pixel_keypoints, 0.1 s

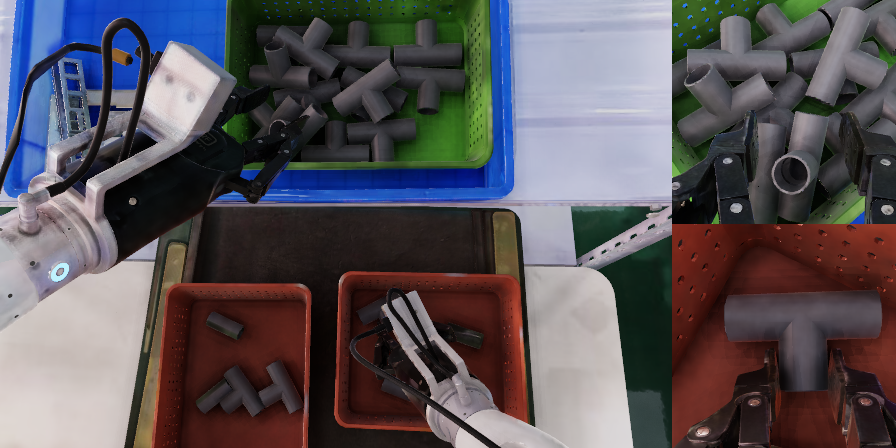R 84 150 821, -22 -21 95, 89 -44 11, 23. L -54 -112 536, 51 -49 71, 79 60 -15, 42. Camera 896, -6 -27 -96

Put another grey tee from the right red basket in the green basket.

R588706475551656480563647477 L343441466456404486406337479
